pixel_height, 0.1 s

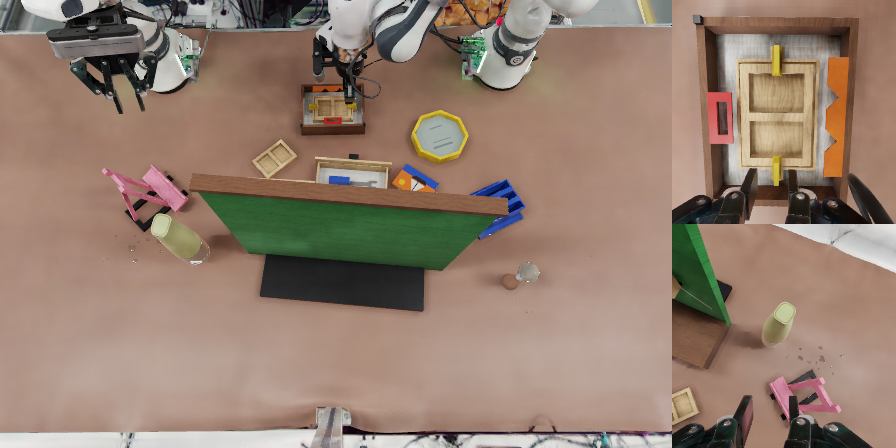R -390 612 455, -8 93 -37, -93 -20 -30, 31. L 23 955 731, 0 100 0, -1 0 100, 26. Camera 1042, -1 94 34, 100 2 0

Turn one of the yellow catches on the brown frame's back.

R130104430500500500501 L351095088500500499501
